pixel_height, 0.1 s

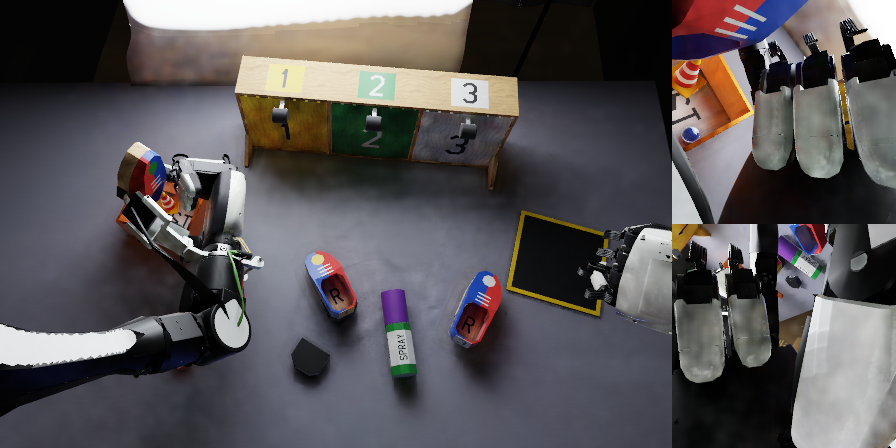R 333 562 180, 0 100 0, 92 0 -39, 47, tips 39 106 69, 43 36 75, 22 73 5, 37 71 -9, 48 71 -25. L -250 623 332, -82 50 28, 42 18 89, 40, tips 44 -104 71, 44 -38 74, 22 -72 11, 34 -72 -3, 47 -70 -18. Camera 726, 0 92 40, 100 0 0

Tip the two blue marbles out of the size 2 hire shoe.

R636280163500500500498t500500500i500500500 L143174134494502487480t500500500i500500500
